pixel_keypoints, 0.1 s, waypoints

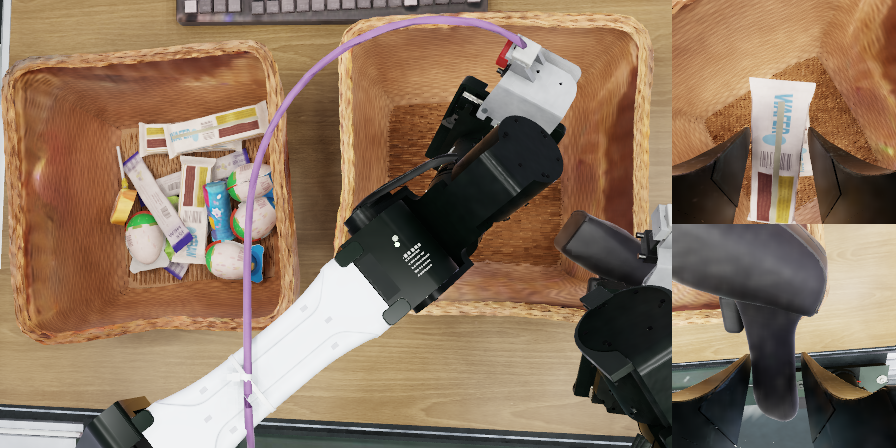R 245 104 592, 13 -37 92, 99 9 -11, 40. L 161 -93 688, 44 -63 64, 86 50 -10, 46. Camera 855, -11 -3 -99

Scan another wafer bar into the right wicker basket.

R818807500766673497789678504 L605446574665377573616335572
